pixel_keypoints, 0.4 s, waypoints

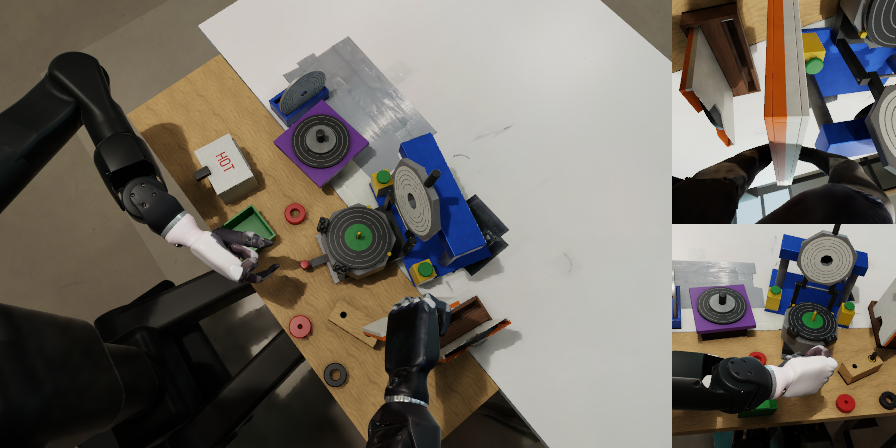R 140 134 692, 45 -13 89, -40 -92 6, 12, tips -19 89 179, -20 123 189, -27 87 128, -44 92 126, -64 97 121. L -111 53 793, 87 -20 46, 26 96 -8, 31, tips -2 101 164, -4 156 169, 13 111 115, 30 104 112, 46 110 111. Camera 917, -1 -27 -96

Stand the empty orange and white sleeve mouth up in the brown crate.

R569589442577558467574538460i500500500 L358498447436523415436470400t500500500i500500500
